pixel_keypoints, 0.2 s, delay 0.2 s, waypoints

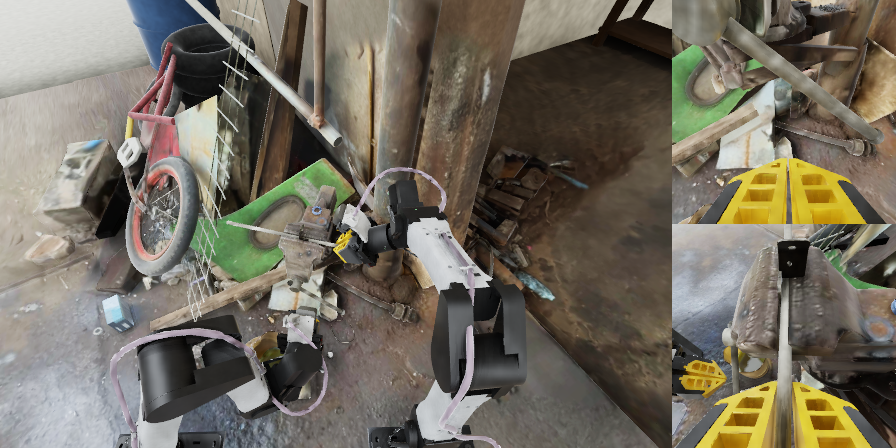R 8 54 758, -81 22 54, 22 -74 63, 8. L -65 233 815, 18 -51 84, 98 13 -14, 0. Camera 1204, 1 -63 -77

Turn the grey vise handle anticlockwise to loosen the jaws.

R551520500502541504505531497 L464701513480639510472637509
